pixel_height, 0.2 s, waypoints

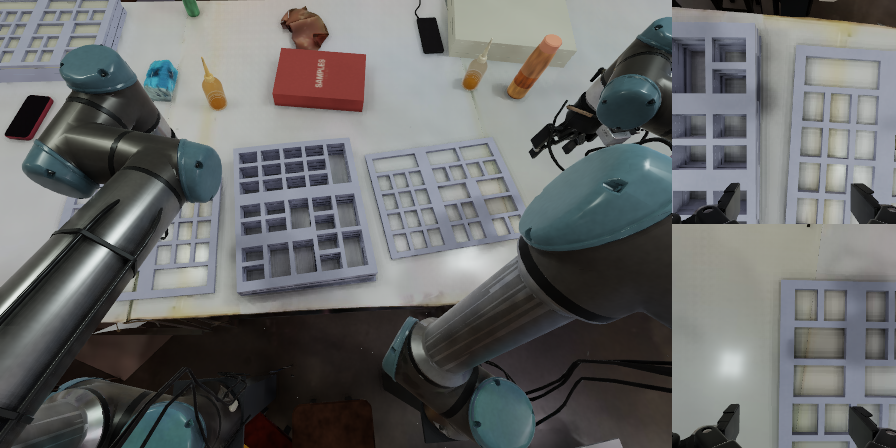R 555 646 470, -1 100 -3, -98 -1 -17, 87. L -303 615 336, 1 100 -2, -99 0 -15, 88. Camera 818, 3 92 38, 100 -3 0

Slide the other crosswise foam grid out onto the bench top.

done
